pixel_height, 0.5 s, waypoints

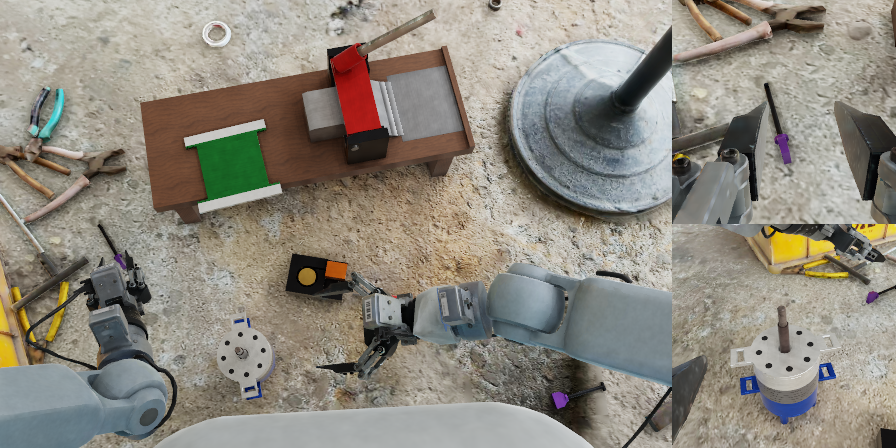R -30 948 133, -91 42 -5, -5 0 100, 101. L -363 1065 268, -31 55 77, 94 8 33, 37. Camera 1197, 0 96 29, 100 0 0

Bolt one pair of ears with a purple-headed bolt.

R315331249500500500501 L115259052521473500499
